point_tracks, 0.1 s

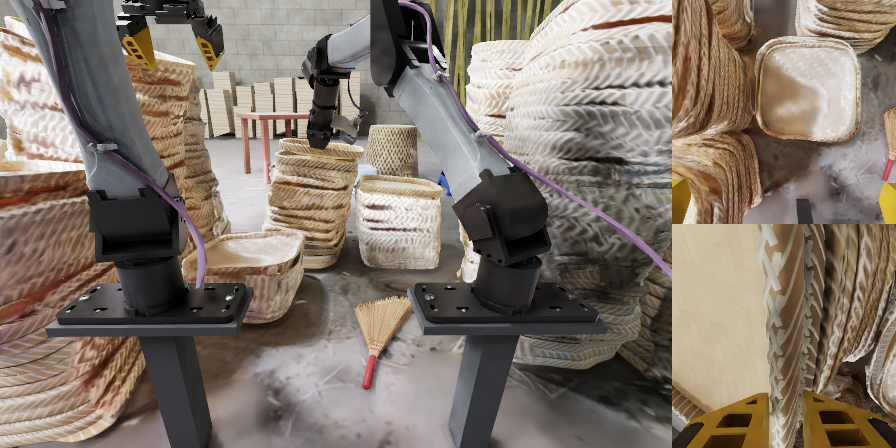R -49 -216 831, -15 58 80, -8 80 -60, 12. L -263 -276 512, -2 66 75, 100 2 1, 93. Camera 485, 1 -93 -37
0: (323.5, 107.1, 0.735)
1: (319.0, 142.2, 0.841)
2: (317.6, 149.7, 0.821)
10: (149.8, -29.1, 0.422)
11: (214.7, 62.7, 0.512)
12: (148.1, 61.3, 0.512)

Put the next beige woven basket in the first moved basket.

0: (343.2, 98.2, 0.723)
1: (335.9, 135.3, 0.826)
2: (335.2, 140.0, 0.815)
10: (149.7, -29.3, 0.422)
11: (214.7, 62.6, 0.512)
12: (148.1, 61.2, 0.511)
